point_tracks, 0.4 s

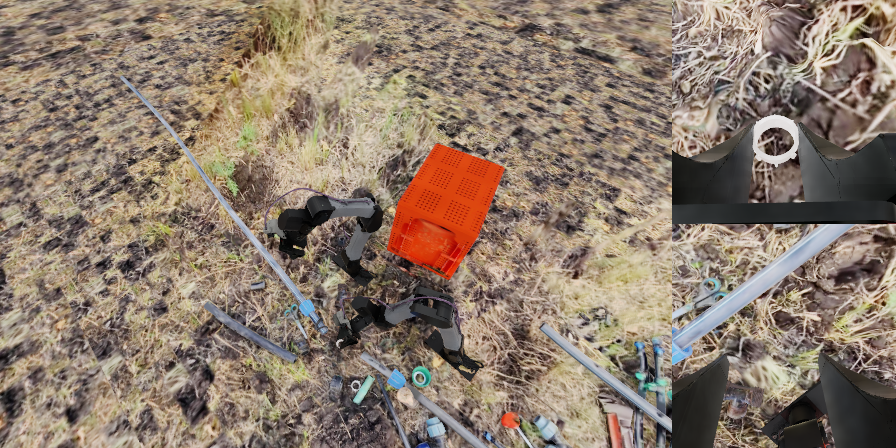R -167 96 1195, -58 52 63, -9 -81 58, 68. L 16 482 1274, -79 61 5, -38 -57 73, 31. Camera 1324, 0 -59 -81
0: (308.5, 233.7, 1.120)
1: (292.1, 259.5, 1.170)
2: (291.9, 239.7, 1.221)
10: (363.7, 325.5, 1.267)
11: (337.6, 337.8, 1.292)
12: (342.5, 348.3, 1.255)

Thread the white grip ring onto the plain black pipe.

0: (308.5, 233.7, 1.119)
1: (292.1, 259.6, 1.170)
2: (291.9, 239.6, 1.221)
10: (365.3, 323.4, 1.182)
11: (340.5, 339.0, 1.214)
12: (341.6, 343.3, 1.197)
